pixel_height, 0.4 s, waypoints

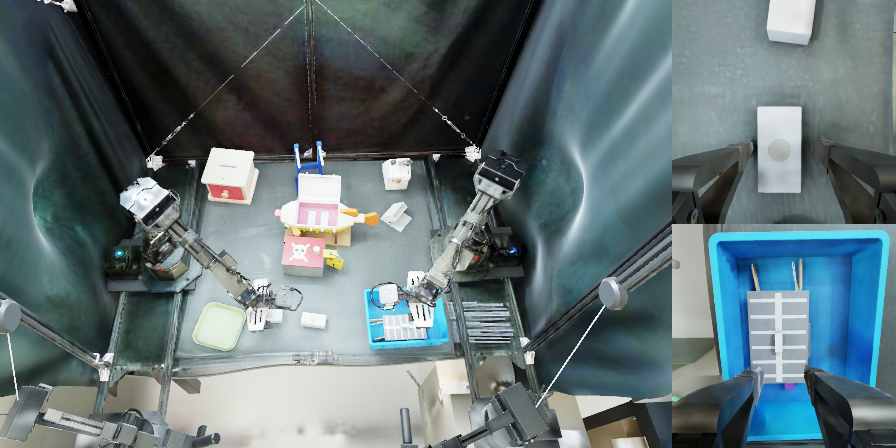R 221 1207 466, -16 99 1, -4 -2 100, 29. L -182 1321 495, 31 95 1, 0 1 -100, 56. Camera 1340, 1 85 53, 100 -1 0

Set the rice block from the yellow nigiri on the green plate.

R411313143498499502501 L270315018500498500501
